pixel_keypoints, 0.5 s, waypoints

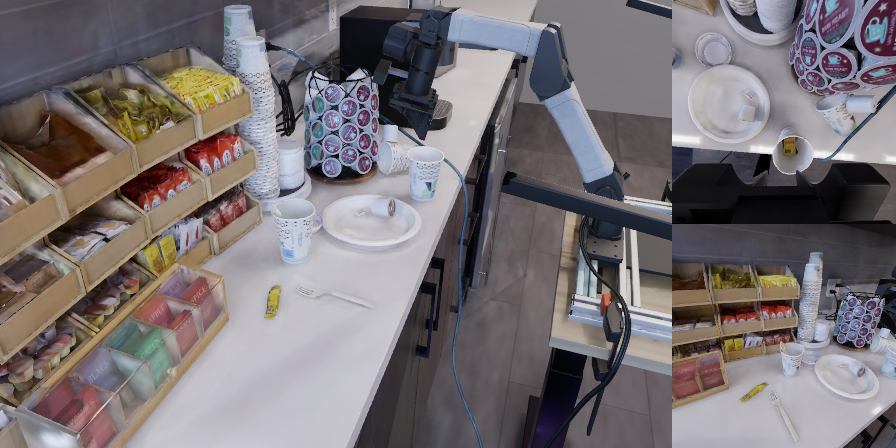R 204 -213 1352, -20 79 58, 23 -53 81, 42. Camera 681, 0 -86 -50

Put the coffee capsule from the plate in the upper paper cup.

R589305463567386461574368469
